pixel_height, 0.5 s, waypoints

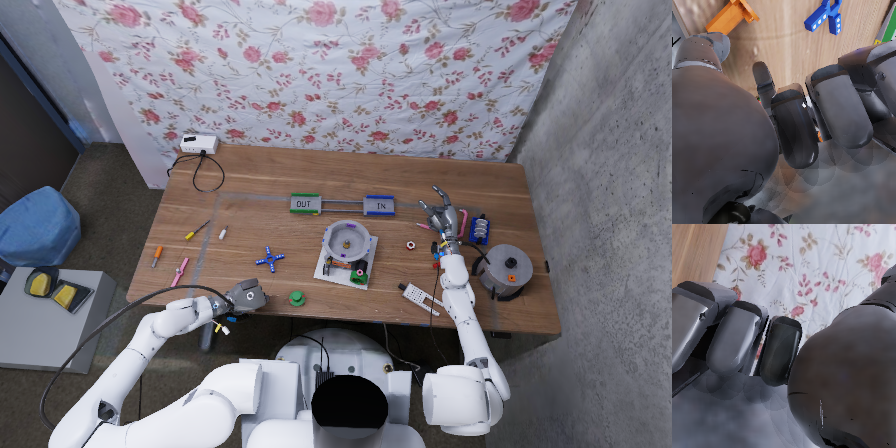R 324 1062 736, -80 -8 60, -55 -31 -78, 94, tips -72 -111 227, -73 -228 226, -21 -142 134, -1 -145 130, 17 -145 120. L -234 1210 424, -18 86 47, 81 -14 57, 27, tips -75 150 215, -76 187 216, -35 150 115, -15 151 116, 7 157 113. Camera 1264, 2 86 51, 100 -2 0

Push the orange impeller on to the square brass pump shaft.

L250317041519516530501
